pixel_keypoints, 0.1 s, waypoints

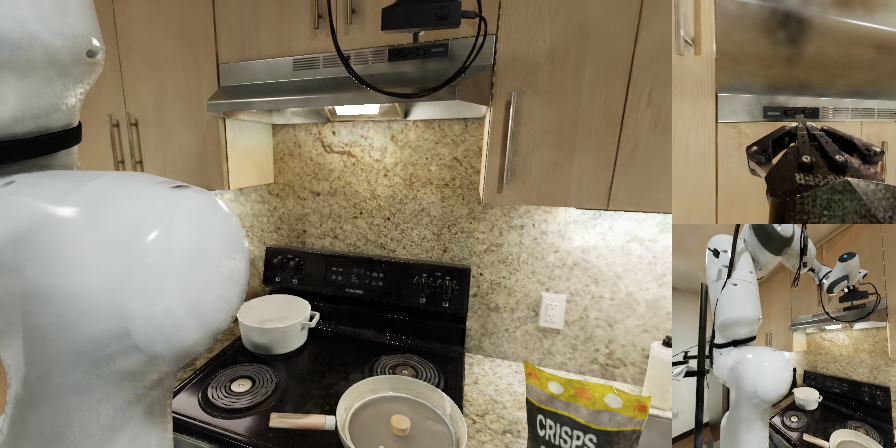R 175 -412 754, 21 13 97, -98 -4 22, 0. Camera 640, 0 -98 -21

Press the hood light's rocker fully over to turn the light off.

R584163517587224515581224513
